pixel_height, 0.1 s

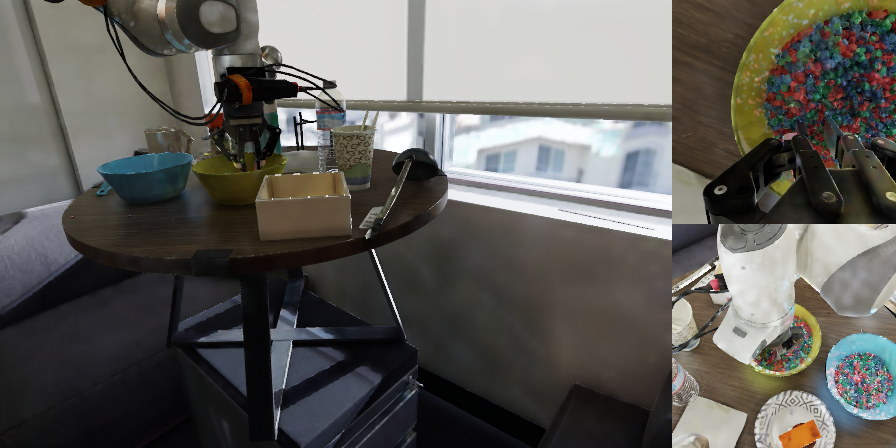R -177 198 784, -1 100 0, -90 -1 -43, 24. Camera 233, -2 37 93, 100 5 0

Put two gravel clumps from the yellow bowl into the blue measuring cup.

R250176033500500500476
